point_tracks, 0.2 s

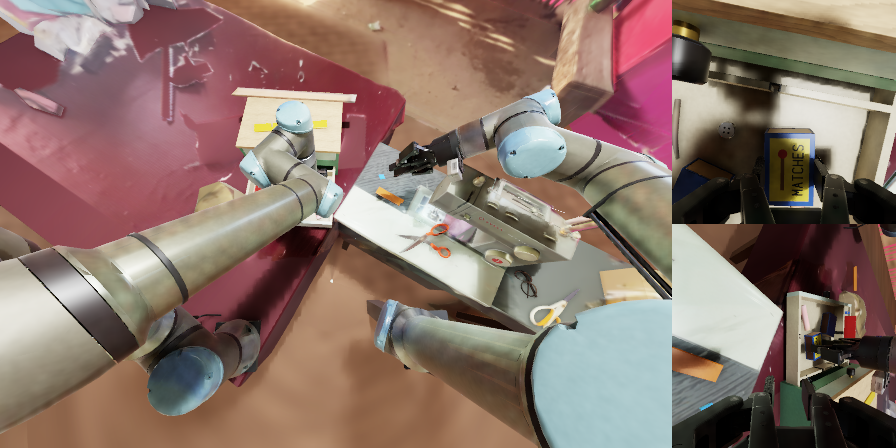R 181 -166 572, -72 17 67, -69 -25 -68, 30. L -98 -137 697, -2 30 95, 99 -12 5, 48. Camera 680, 2 -30 -95
0: (438.4, 152.7, 0.491)
1: (399.3, 173.0, 0.589)
2: (391.5, 165.7, 0.555)
10: (305.0, 168.4, 0.583)
11: (318.7, 186.2, 0.699)
12: (300.3, 188.1, 0.696)

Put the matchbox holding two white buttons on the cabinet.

0: (431.4, 151.6, 0.489)
1: (393.3, 172.1, 0.587)
2: (385.1, 164.7, 0.553)
10: (304.4, 167.0, 0.576)
11: (318.4, 185.1, 0.692)
12: (299.9, 187.2, 0.688)
